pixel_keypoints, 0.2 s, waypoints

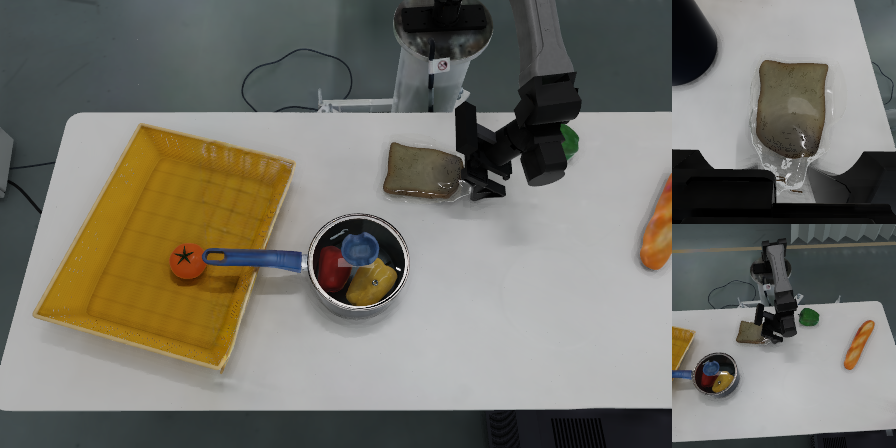R 277 -86 953, -50 35 79, 9 -89 45, 74. Camera 853, 0 -41 -91

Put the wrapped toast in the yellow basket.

R687394499641466500638406500
